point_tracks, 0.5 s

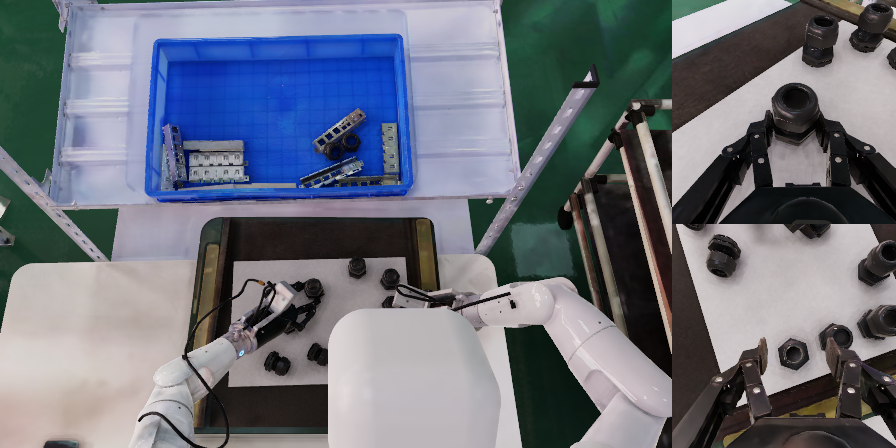R 128 214 1337, -51 22 83, 30 -86 41, 54. L -53 158 1445, 59 -36 72, 73 62 -29, 41. Camera 1441, 0 -41 -91
0: (429.5, 316.7, 1.237)
1: (390.0, 337.6, 1.322)
2: (398.9, 306.2, 1.352)
10: (280.5, 314.1, 1.359)
11: (323.0, 299.0, 1.437)
12: (304.6, 282.3, 1.454)

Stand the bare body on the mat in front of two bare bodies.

0: (422.5, 294.3, 1.210)
1: (382.0, 315.6, 1.296)
2: (399.3, 289.2, 1.331)
10: (280.0, 305.1, 1.319)
11: (317.5, 286.0, 1.404)
12: (311.5, 280.0, 1.409)
